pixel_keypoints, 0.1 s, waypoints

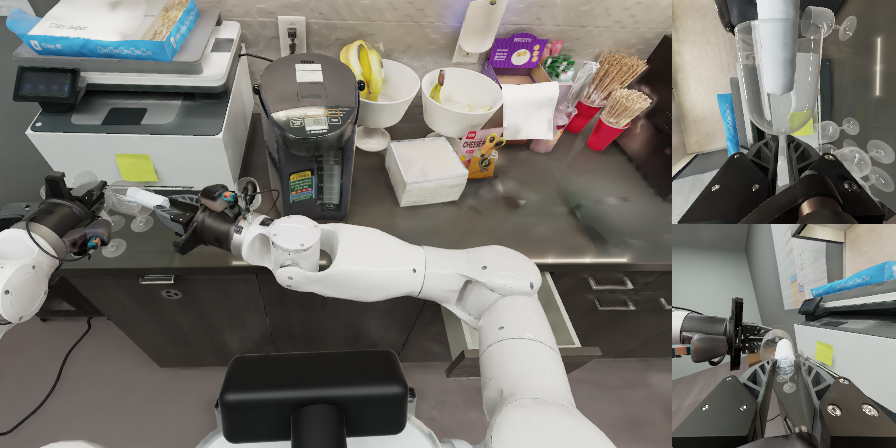R -302 -33 653, -92 -30 26, 39 -60 70, 15. L -423 -61 671, 4 -55 83, -11 83 55, 7. Camera 756, 4 -61 -79

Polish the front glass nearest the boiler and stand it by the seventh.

R385504501326482521329465482 L221505500267457497263442503
